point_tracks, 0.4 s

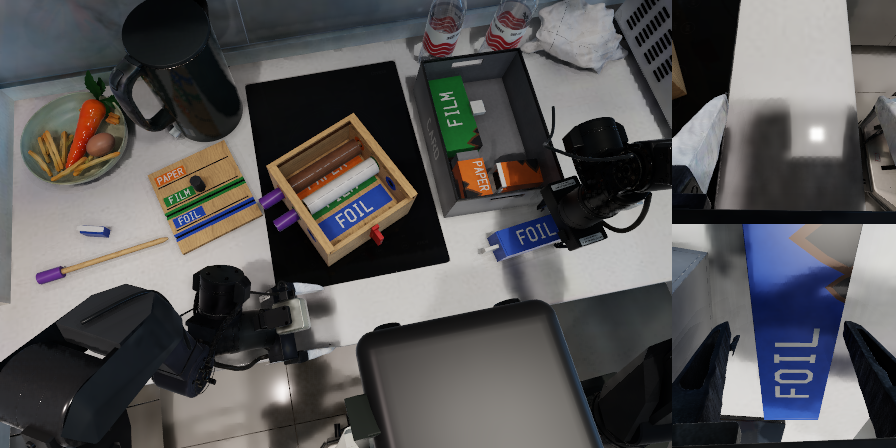R 365 4 724, 0 29 96, 31 91 -27, 61. L -23 151 689, 83 -1 55, 21 93 -29, 85. Camera 743, 0 -29 -96
0: (591.6, 202.6, 0.609)
1: (540.4, 205.0, 0.735)
2: (561.6, 248.5, 0.713)
10: (251.9, 328.3, 0.622)
11: (328.4, 350.5, 0.674)
12: (315.7, 285.7, 0.704)

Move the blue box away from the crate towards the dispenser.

0: (585.4, 206.6, 0.623)
1: (536.4, 208.9, 0.749)
2: (556.8, 250.9, 0.727)
10: (251.9, 328.3, 0.622)
11: (328.5, 350.8, 0.673)
12: (315.6, 285.3, 0.704)
